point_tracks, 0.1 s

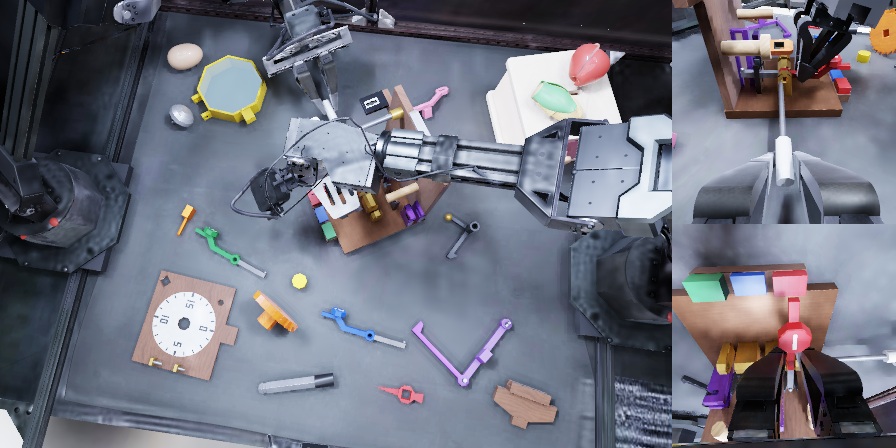R 15 -72 711, 23 10 97, -40 -90 19, 7. L -14 -203 743, 36 91 19, -92 38 -6, 12. Camera 718, -1 -23 -97
0: (327.3, 163.1, 0.594)
1: (348.5, 187.6, 0.708)
2: (342.0, 173.3, 0.713)
10: (301.9, 37.0, 0.720)
11: (319.4, 109.6, 0.742)
12: (336.6, 102.9, 0.744)

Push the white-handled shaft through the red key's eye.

0: (327.3, 163.1, 0.594)
1: (347.7, 185.8, 0.709)
2: (342.8, 175.2, 0.713)
10: (303.3, 37.9, 0.716)
11: (323.0, 109.9, 0.738)
12: (333.9, 105.9, 0.740)
